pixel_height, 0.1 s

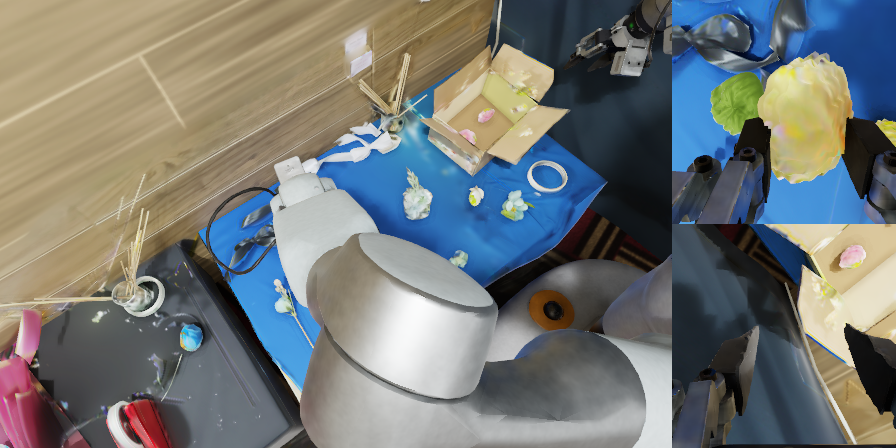R 491 671 692, -19 92 33, -98 -20 -2, 54. L -119 773 365, -16 94 31, 93 3 37, 35. Camera 897, -6 90 44, 100 6 0

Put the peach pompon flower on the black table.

R579068225500500500499 L271254124500492501465
